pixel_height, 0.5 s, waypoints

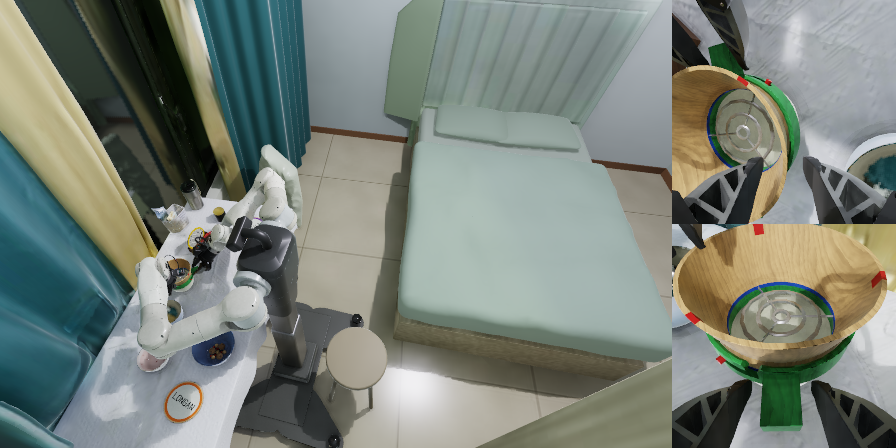R -666 1448 894, -67 67 -33, -44 0 90, 45. L -722 1387 790, -9 95 30, 27 31 -91, 29. Camera 1519, 0 78 63, 100 0 0

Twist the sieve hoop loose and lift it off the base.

R196270071500500500501 L176284106500500500501
